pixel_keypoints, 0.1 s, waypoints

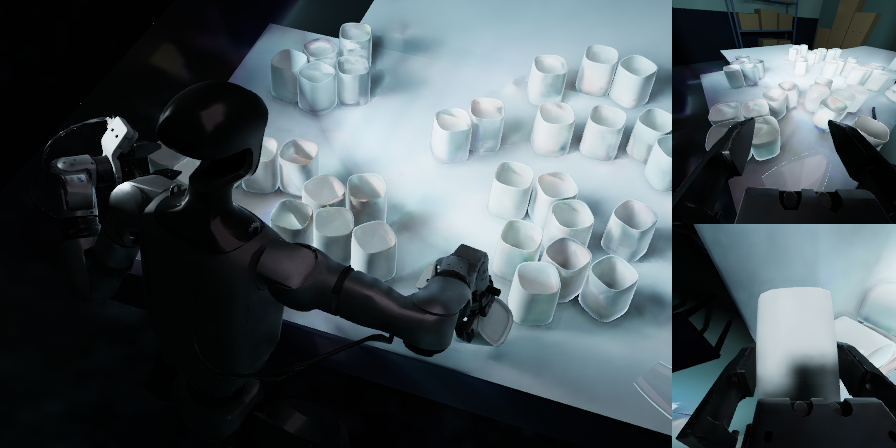R 231 156 1403, 22 53 82, 49 -78 38, 72. L -301 -113 1503, 82 -20 54, 54 59 -60, 80. Camera 1220, 0 -68 -74

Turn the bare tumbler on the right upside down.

R626592504644665501652623493
